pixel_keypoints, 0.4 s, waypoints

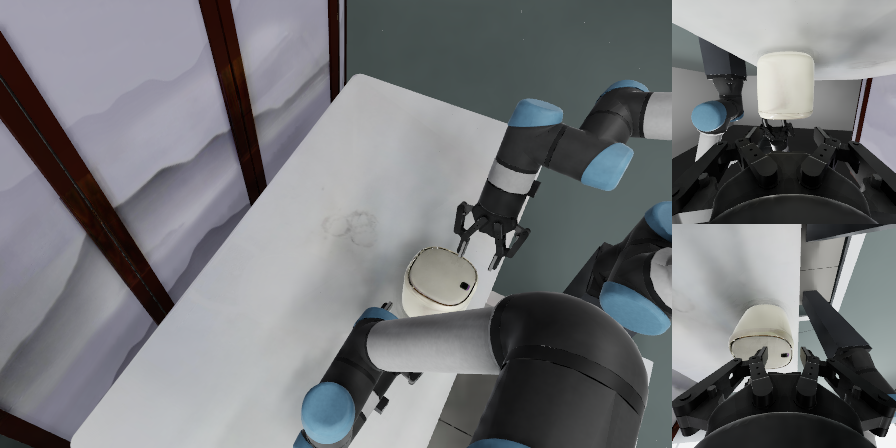R 273 62 977, -21 85 48, 83 41 -37, 52. L 138 178 944, 60 -67 44, -80 -49 34, 85. Camera 1017, -1 -56 -83

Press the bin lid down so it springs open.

R656492461625555483658576483 L537719500549619501599667499
